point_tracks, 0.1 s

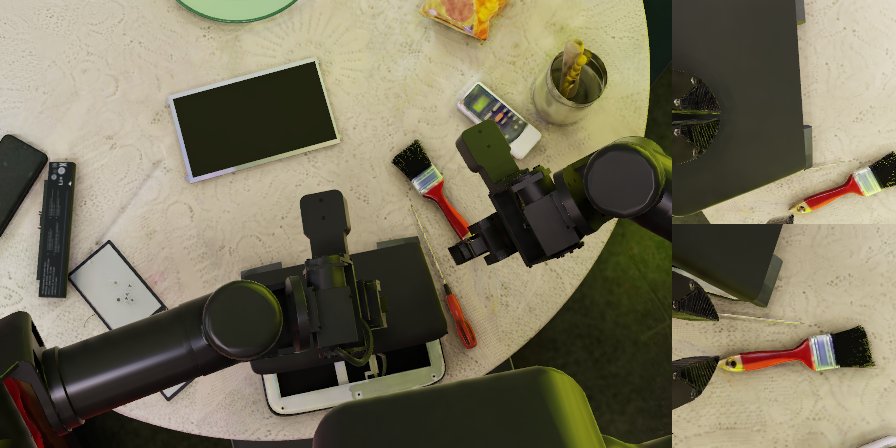R 185 30 1150, -18 17 97, 87 -44 24, 31. L 36 113 1082, 18 12 98, 97 -18 -16, 4. Camera 1223, 0 -15 -99
0: (504.8, 231.3, 1.034)
1: (456.2, 254.1, 1.144)
2: (486.9, 237.6, 1.156)
10: (348.7, 309.4, 0.965)
11: (373.5, 310.1, 1.080)
12: (355.0, 313.2, 1.084)

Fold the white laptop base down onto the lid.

0: (479.2, 196.7, 1.032)
1: (443.2, 223.5, 1.147)
2: (474.3, 203.2, 1.154)
10: (352.0, 330.8, 0.987)
11: (375.5, 329.5, 1.102)
12: (357.8, 332.5, 1.106)
